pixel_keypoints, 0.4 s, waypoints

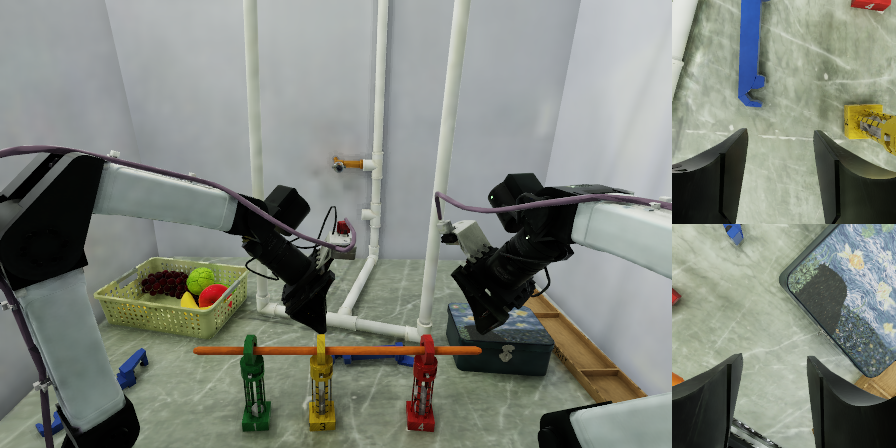R 254 154 614, -24 60 76, 73 -40 55, 45. L -25 167 662, 70 66 27, 5 34 -94, 47. Camera 520, 0 -94 -35

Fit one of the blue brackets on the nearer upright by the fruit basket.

R746568401670626434700605425 L471605586526660580523631565
